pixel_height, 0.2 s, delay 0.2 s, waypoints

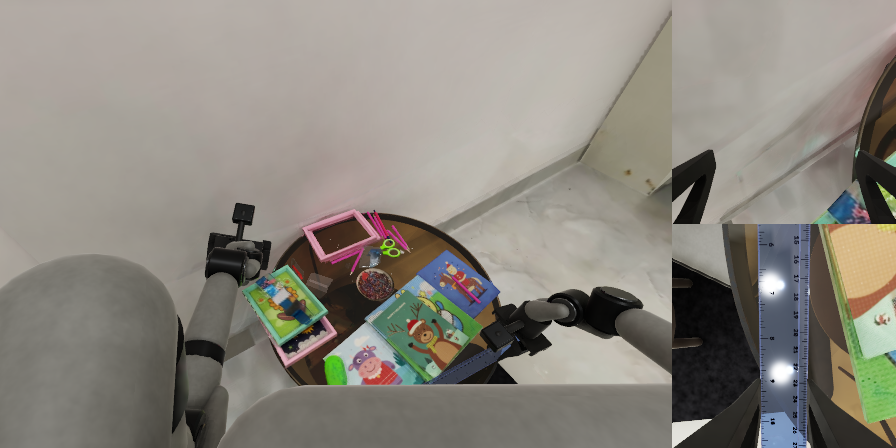R 343 699 297, -30 94 -16, -43 1 90, 27. L -230 626 523, -16 66 73, 97 23 0, 89. Base. Camera 749, 0 72 69, 100 0 0

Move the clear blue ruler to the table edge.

R496352036500492500488 L242248123500500500500 B500500500
